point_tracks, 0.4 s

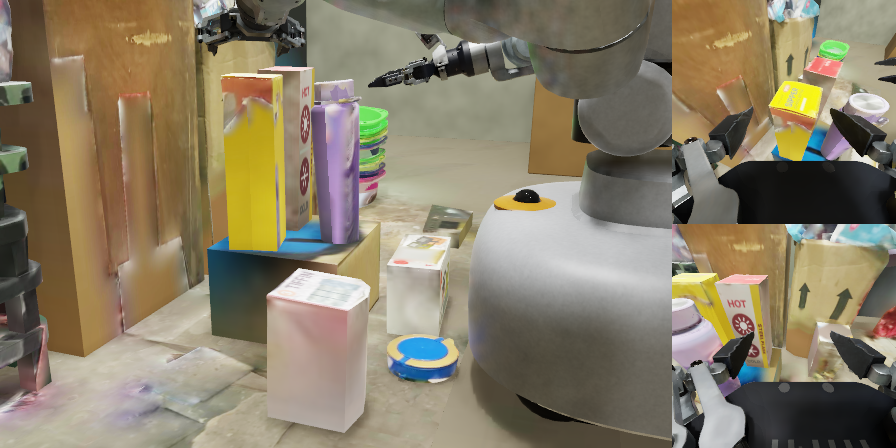R 70 -270 1288, -95 21 23, 17 -29 94, 92. L -137 -256 1016, -24 16 96, 97 -3 25, 92. Camera 529, 0 -96 -29
0: (434.2, 66.4, 1.260)
1: (369.0, 85.7, 1.235)
2: (375.8, 80.5, 1.341)
10: (255.9, 19.2, 0.901)
11: (282.3, 55.9, 1.030)
12: (207.9, 53.5, 1.002)

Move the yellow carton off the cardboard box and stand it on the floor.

10: (236.5, 2.1, 0.962)
11: (284.3, 56.0, 1.068)
12: (214.5, 54.3, 1.074)
